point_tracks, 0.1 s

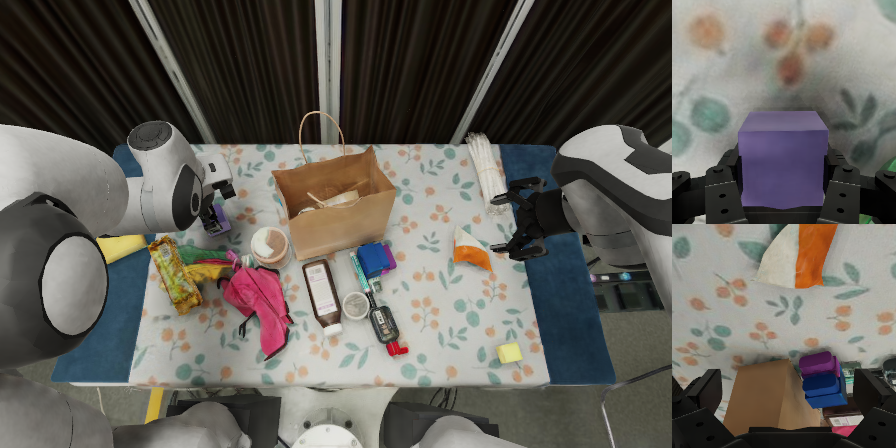R 306 2 741, -48 18 86, -12 96 -26, 85. L -292 -15 917, 1 39 92, 42 84 -36, 45. Camera 878, -1 -39 -92
0: (556.1, 212.0, 0.638)
1: (495.9, 199.1, 0.755)
2: (495.2, 251.5, 0.727)
10: (195.5, 194.4, 0.806)
11: (217.3, 229.1, 0.905)
12: (208.9, 206.3, 0.929)

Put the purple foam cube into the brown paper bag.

0: (551.7, 236.1, 0.691)
1: (506.8, 219.7, 0.815)
2: (489.0, 261.8, 0.782)
10: (195.5, 194.4, 0.806)
11: (216.6, 227.5, 0.907)
12: (209.5, 207.9, 0.927)
